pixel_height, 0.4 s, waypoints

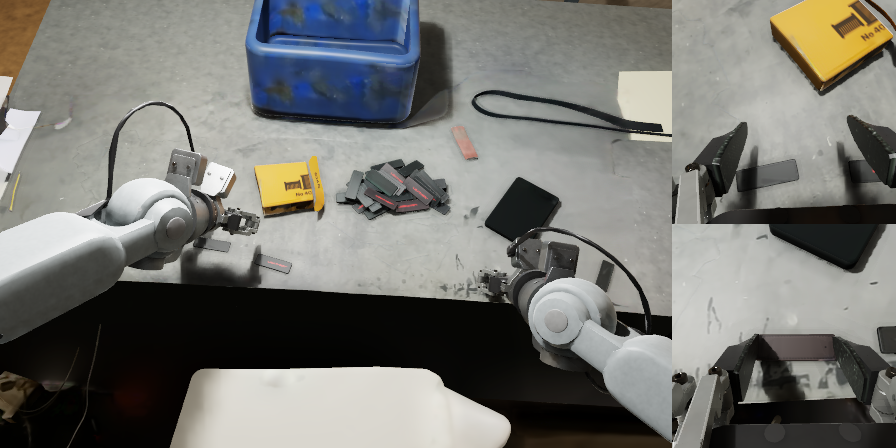R 314 841 452, 6 82 58, 99 0 -11, 62. L -147 796 540, 18 82 55, 95 0 -31, 77. Camera 850, 3 83 55, 100 -4 0

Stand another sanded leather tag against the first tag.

R501280006499500499493 L215229050500493500499
